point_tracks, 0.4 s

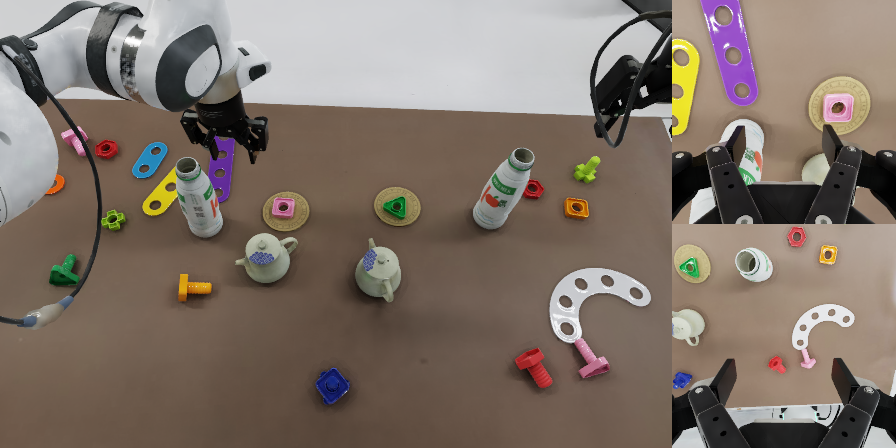R 368 -110 530, 1 48 87, 100 7 -5, 88. L -186 -123 789, -2 51 86, 99 11 -4, 68. Camera 762, 0 -51 -86
0: (707.1, 53.7, 0.425)
1: (589.9, 132.3, 0.532)
2: (680.1, 137.2, 0.527)
10: (220.6, 108.4, 0.685)
11: (258.1, 159.3, 0.787)
12: (211.0, 154.2, 0.791)

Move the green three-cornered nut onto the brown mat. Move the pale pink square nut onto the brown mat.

10: (267.1, 144.9, 0.732)
11: (297.7, 188.4, 0.833)
12: (252.9, 183.5, 0.838)
